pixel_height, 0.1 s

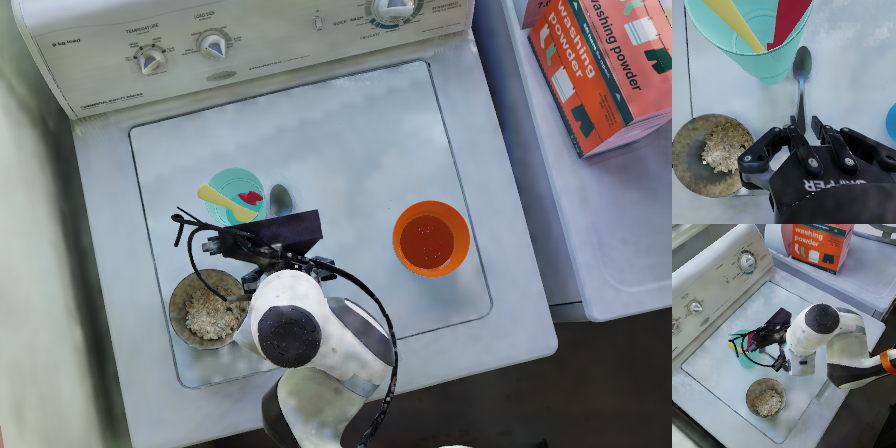R -73 1105 98, -7 95 31, 98 1 19, 31. Camera 1155, 0 99 14, 100 0 0

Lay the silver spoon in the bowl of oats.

R291267050501500500501
